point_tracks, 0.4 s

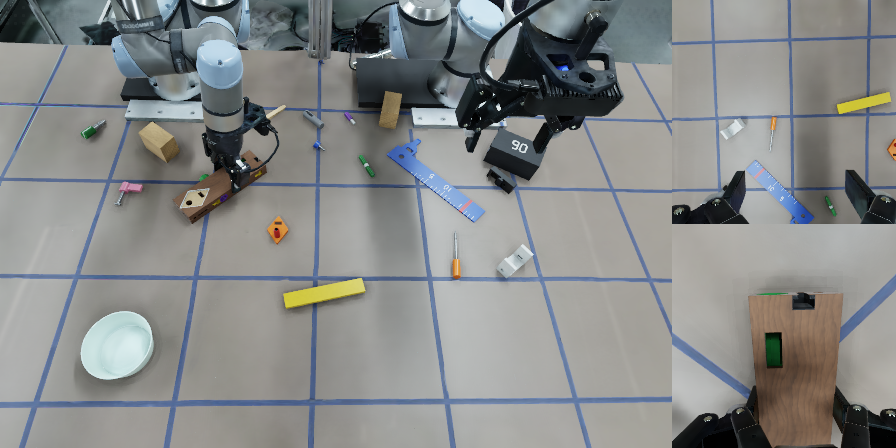R -250 -101 955, -17 60 78, 69 64 -34, 63. L 224 -101 557, -2 57 82, -100 -1 -2, 88. Camera 803, 5 -51 -86
0: (225.2, 141.0, 0.861)
1: (216.7, 169.6, 0.969)
2: (238.6, 191.3, 0.941)
10: (540.9, 70.1, 0.458)
11: (462.8, 148.0, 0.555)
12: (542.1, 149.1, 0.558)

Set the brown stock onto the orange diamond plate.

0: (225.0, 139.5, 0.859)
1: (221.7, 173.5, 0.961)
2: (233.1, 184.9, 0.946)
